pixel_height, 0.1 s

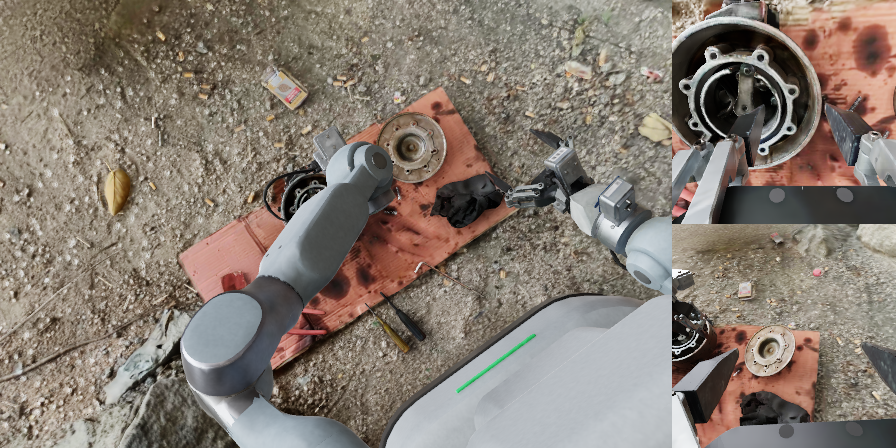R 284 1028 237, -56 56 61, 73 -1 68, 101. L 6 1212 195, -10 99 6, 84 5 54, 52. Camera 1283, 0 99 11, 100 0 0

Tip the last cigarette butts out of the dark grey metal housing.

L339194064500501500501
